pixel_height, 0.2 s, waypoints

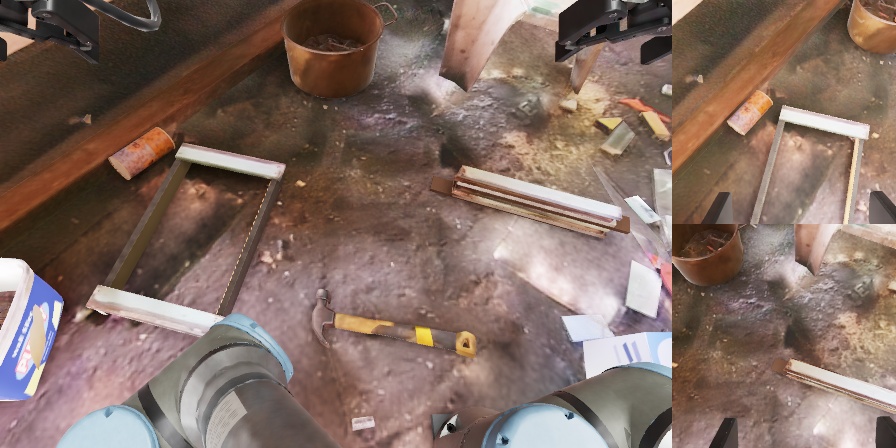R 280 266 365, -3 87 50, 100 3 2, 88. L -288 271 360, -2 88 48, 100 2 1, 88. Camera 701, 2 86 51, 100 -2 0

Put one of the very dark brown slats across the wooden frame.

R601055432499500500500 L054054428500499500500
